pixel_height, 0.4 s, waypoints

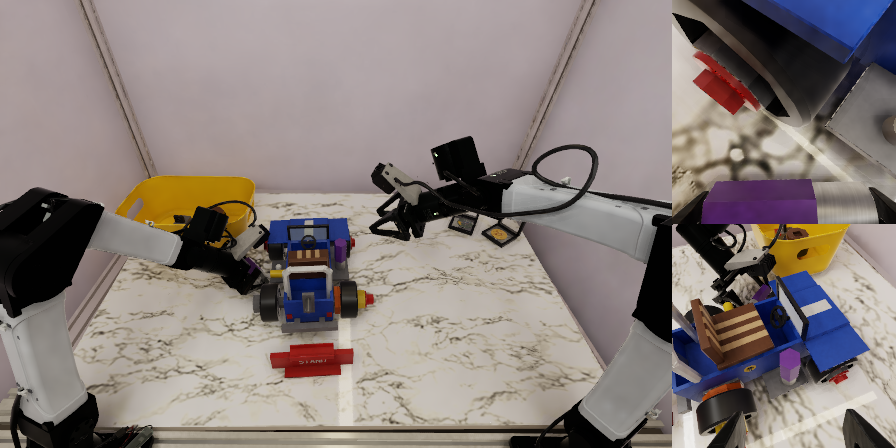R 94 435 526, -79 54 28, 34 0 94, 56. L -201 633 557, 47 77 44, 68 0 -74, 93. Camera 647, 1 65 76, 100 -1 0

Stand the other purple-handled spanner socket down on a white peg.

R380219212500500500501 L254271014500500500459
